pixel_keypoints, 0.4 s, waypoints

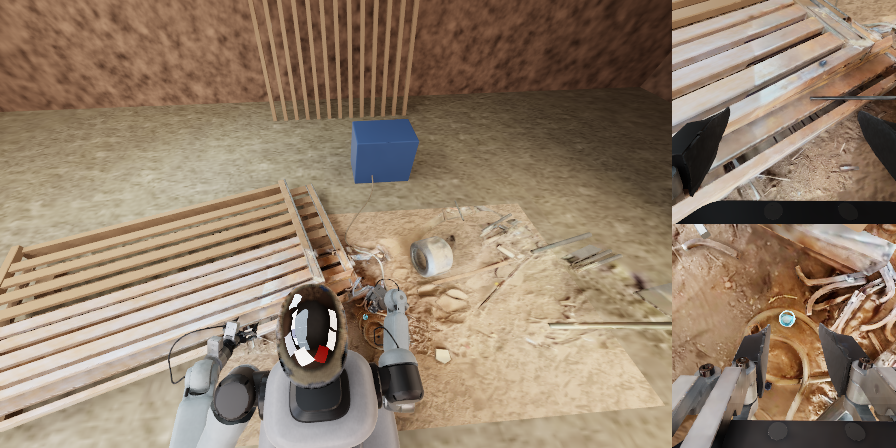R 190 453 1386, -26 39 88, 69 -57 45, 36. L -384 423 1111, 18 -25 95, 98 16 -14, 92. Camera 1562, -1 -63 -77

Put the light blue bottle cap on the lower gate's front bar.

R544623501530627503535619498
